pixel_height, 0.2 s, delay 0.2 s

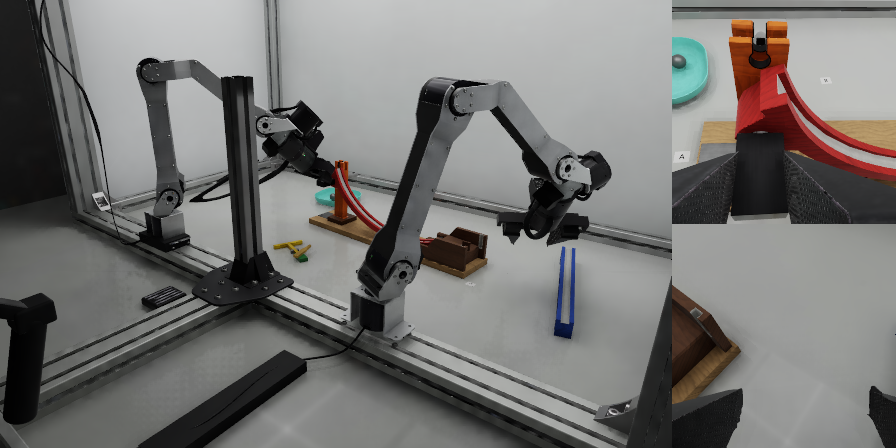R 402 406 961, 7 77 64, 99 1 -12, 69. L -27 358 1250, 53 66 54, 72 0 -70, 26. Camera 500, 0 36 93, 100 0 0

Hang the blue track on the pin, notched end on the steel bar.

R549250093508515498501 L325179142500500500474
